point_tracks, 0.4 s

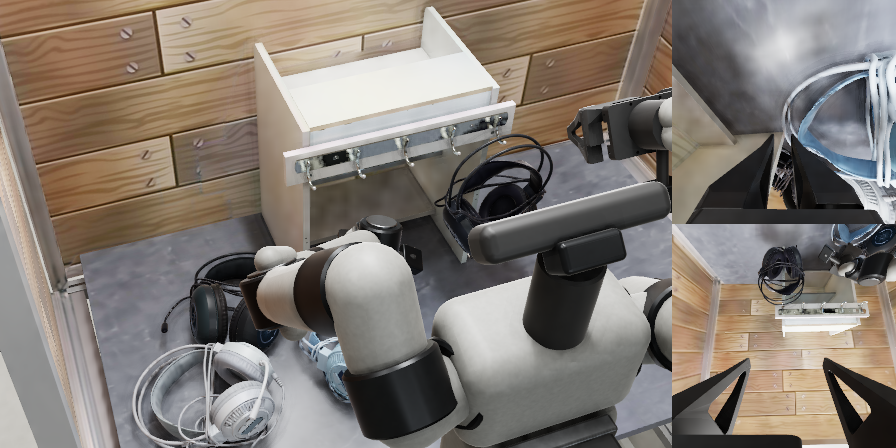R 341 -125 1111, -28 -10 95, -94 23 -25, 89. L 23 101 1530, -17 53 83, 2 85 -53, 20. Camera 1235, 0 -71 -71
0: (665.4, 124.9, 0.996)
1: (641.2, 116.6, 1.125)
2: (567.5, 134.2, 1.097)
10: (362.0, 247.0, 1.430)
11: (349.3, 292.1, 1.519)
12: (348.6, 271.7, 1.540)

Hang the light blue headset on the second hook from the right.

10: (359.2, 249.3, 1.438)
11: (347.7, 294.4, 1.527)
12: (347.0, 273.8, 1.549)
